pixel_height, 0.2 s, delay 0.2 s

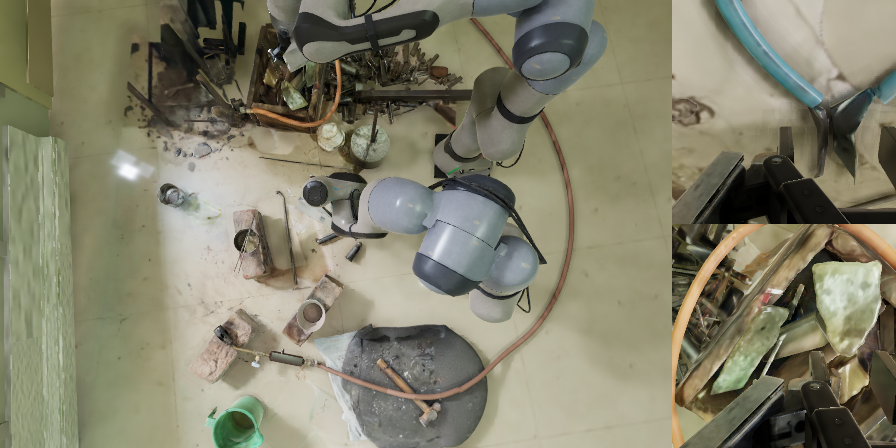R -108 789 547, -4 100 7, -85 0 -52, 30. L -27 1118 277, 8 96 28, -88 -7 46, 52. Camera 1141, 0 99 12, 100 0 0

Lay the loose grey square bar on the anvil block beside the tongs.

R297062352500500500501 L328188068500500499499
